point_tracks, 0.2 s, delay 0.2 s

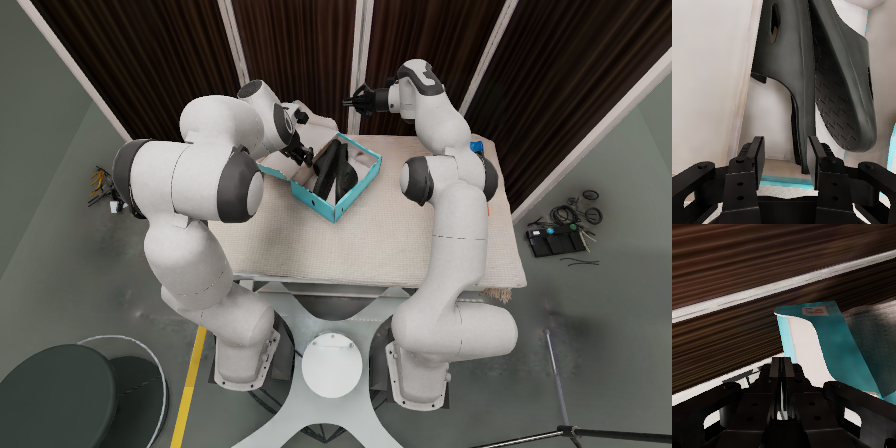R 44 -434 1269, -92 -8 38, 21 72 66, 2. L -105 -203 1157, 33 40 86, 86 26 -45, 32. Camera 1106, 2 -47 -88
0: (381.2, 100.2, 1.223)
1: (347.9, 99.2, 1.262)
2: (349.1, 104.9, 1.276)
10: (287.2, 139.4, 1.054)
11: (310.1, 163.1, 1.146)
12: (297.1, 160.2, 1.169)

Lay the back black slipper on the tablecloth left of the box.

0: (381.2, 100.2, 1.224)
1: (347.9, 99.4, 1.263)
2: (349.0, 104.7, 1.276)
10: (300.9, 137.7, 1.074)
11: (320.1, 164.2, 1.164)
12: (304.9, 161.4, 1.186)
